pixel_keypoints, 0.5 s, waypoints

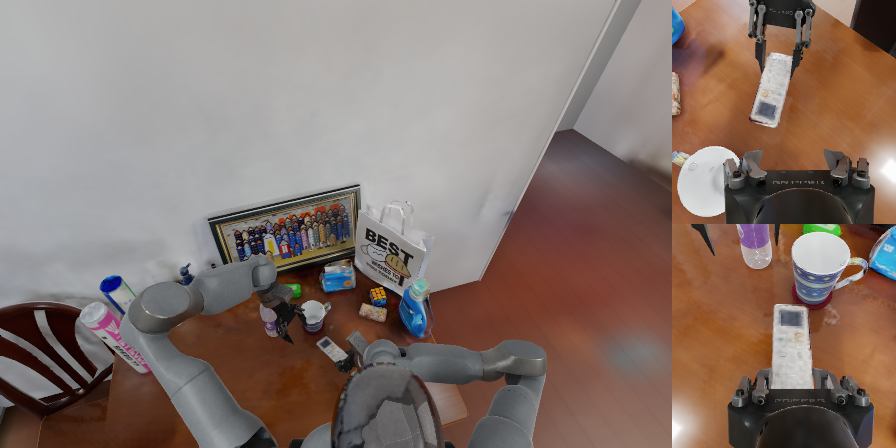R 17 456 1207, -37 32 87, 69 -53 48, 50. L -123 372 1198, 36 77 53, -51 64 -58, 75. Camera 1297, -2 -68 -73

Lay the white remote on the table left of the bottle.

R507690503486705498496684497 L448630500455684497473645502
